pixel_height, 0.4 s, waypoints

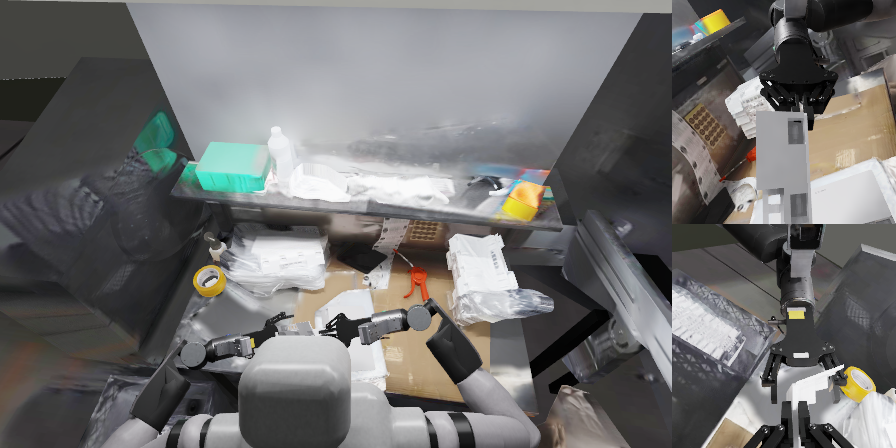R -65 921 367, -97 24 -7, -17 -45 87, 4. L -157 977 401, 89 28 35, 19 46 -87, 70. Camera 1542, -2 78 63, 100 3 0

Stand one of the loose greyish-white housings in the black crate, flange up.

R323334621500500500496 L292331564500500500430
